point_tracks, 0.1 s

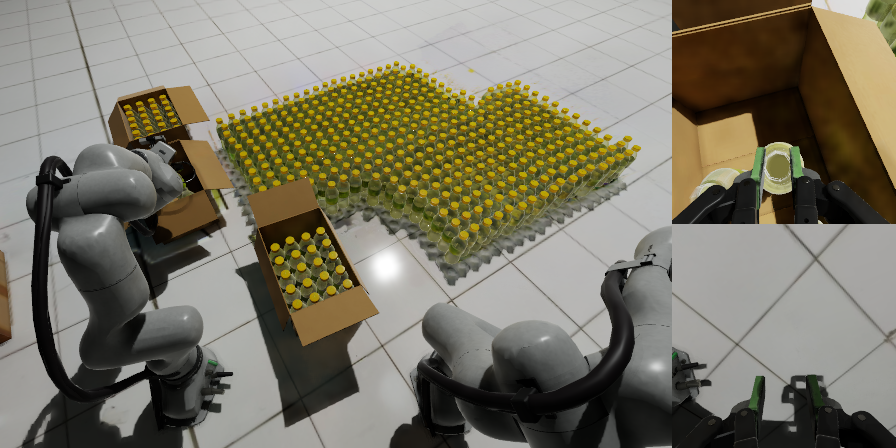R 721 233 790, 0 59 80, 97 19 -14, 41. L -652 -207 1297, -20 -8 98, 96 -24 17, 26. Camera 1104, 0 -59 -80
0: (678.5, 300.7, 0.693)
1: (622.8, 318.0, 0.794)
2: (650.6, 323.9, 0.785)
10: (160.5, 168.6, 1.179)
11: (176.4, 170.1, 1.301)
12: (164.3, 172.5, 1.293)

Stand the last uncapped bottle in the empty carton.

0: (678.3, 300.8, 0.693)
1: (622.7, 318.1, 0.794)
2: (650.4, 323.9, 0.786)
10: (161.6, 171.4, 1.184)
11: (174.2, 173.3, 1.303)
12: (168.8, 174.4, 1.300)
